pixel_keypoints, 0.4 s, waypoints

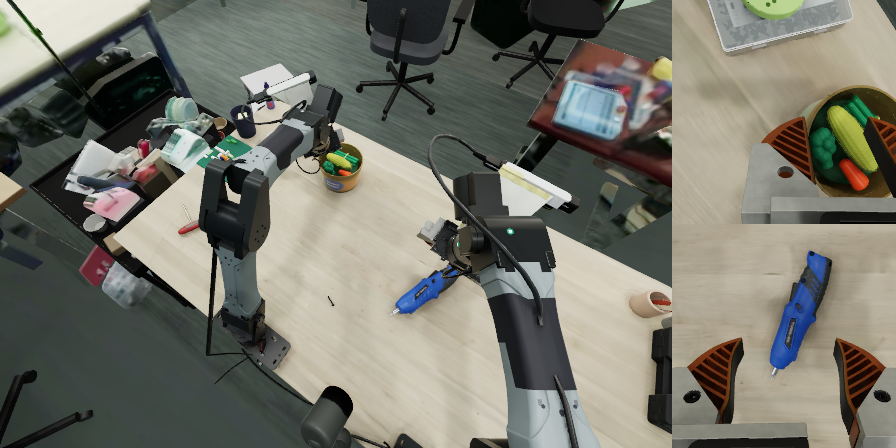R 233 65 626, 15 17 97, 82 53 -22, 80. L -44 -214 880, 0 -10 100, 94 -33 -3, 51. Camera 807, 0 -49 -87

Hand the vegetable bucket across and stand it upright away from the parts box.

R630540500592527501639570499 L482387511495388511468396506
